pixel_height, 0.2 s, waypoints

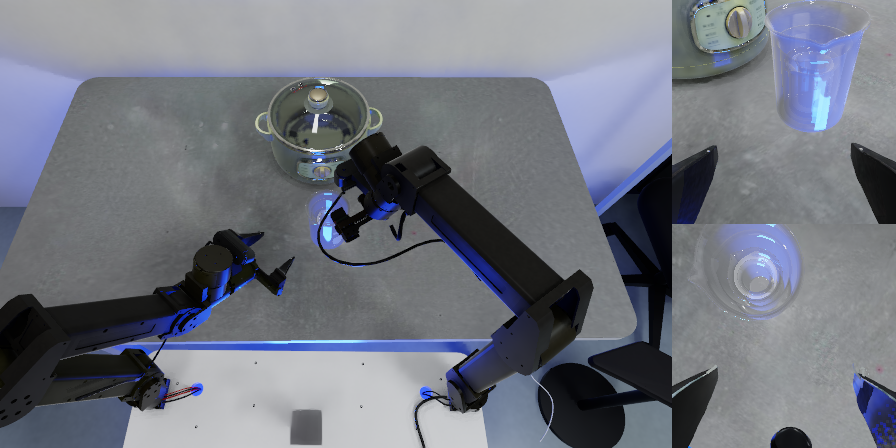R 67 675 391, -17 95 28, 84 0 54, 87. L -122 769 365, 58 42 69, 76 0 -65, 87. Camera 859, 1 87 48, 100 -1 0

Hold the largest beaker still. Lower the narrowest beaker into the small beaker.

done
